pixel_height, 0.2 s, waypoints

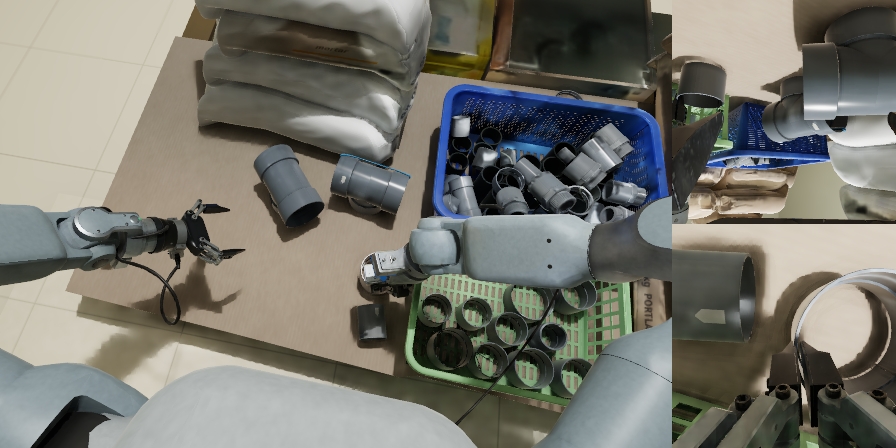R 110 965 217, -21 98 -3, -16 -1 99, 4. L -216 848 319, 68 66 30, -41 0 91, 100. Camera 1026, 0 93 37, 100 0 0

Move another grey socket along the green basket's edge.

R385284100500500500496 L257238180496492506501
